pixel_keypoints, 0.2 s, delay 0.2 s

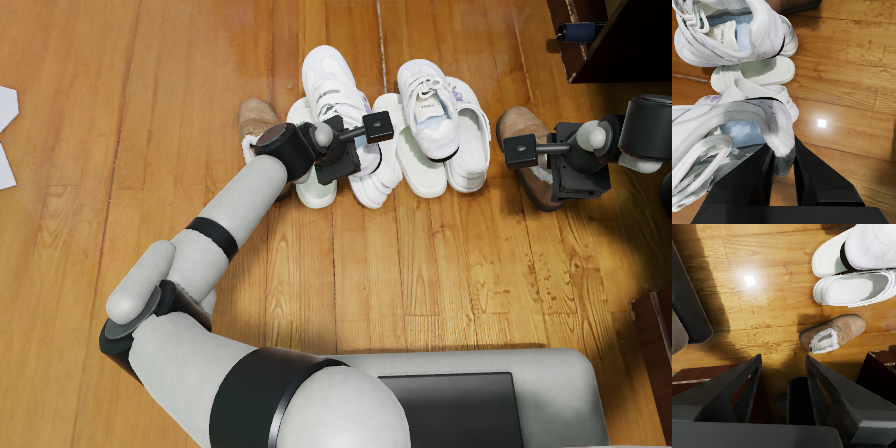R 341 -65 795, -2 33 94, 5 -94 33, 53. L 30 -105 901, 46 17 87, 22 93 -29, 20. Camera 977, 1 -39 -92

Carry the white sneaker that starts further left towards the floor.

R756382500720472499716403501 L488384493521424498519408491
